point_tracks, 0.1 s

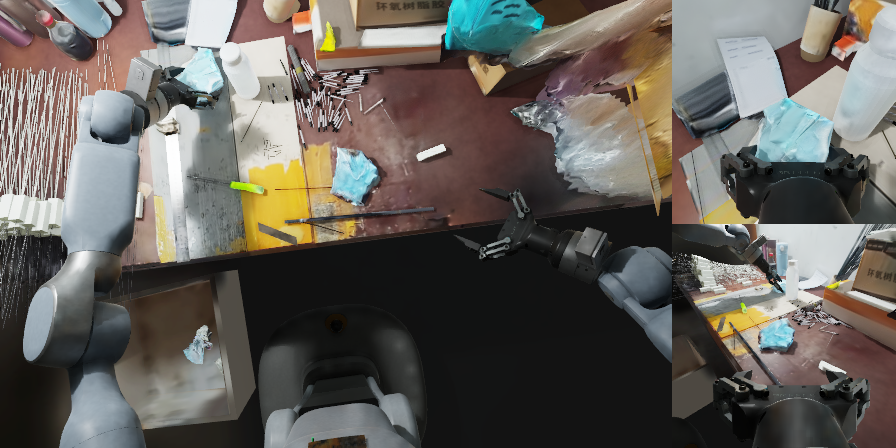R 255 -23 802, -72 -36 59, 50 -86 8, 103. L -307 -332 943, 26 -51 82, 86 50 3, 97. Camera 1646, 1 -10 -100
0: (526.8, 235.3, 0.731)
1: (450.9, 239.0, 0.797)
2: (480.7, 185.4, 0.807)
10: (172.3, 93.4, 0.845)
11: (225.3, 93.3, 0.945)
12: (180.8, 67.2, 0.941)

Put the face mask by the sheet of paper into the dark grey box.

0: (526.7, 235.4, 0.731)
1: (450.8, 239.2, 0.797)
2: (480.6, 185.4, 0.807)
10: (168.1, 93.7, 0.838)
11: (214.5, 89.2, 0.937)
12: (184.4, 71.6, 0.935)
